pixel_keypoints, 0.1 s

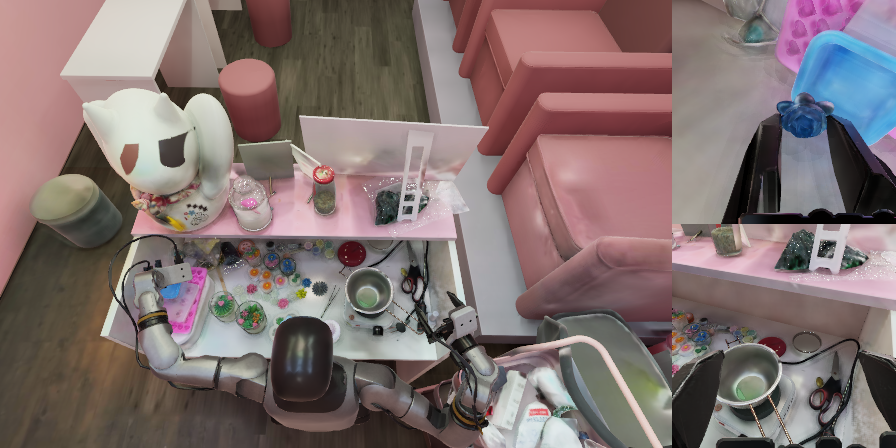R 226 181 828, -37 -63 68, 93 -32 21, 82. L -497 150 1024, -26 5 96, 21 98 1, 25. Camera 1135, 1 -51 -86

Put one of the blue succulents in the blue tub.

R629684500 L317586502327586501326576502
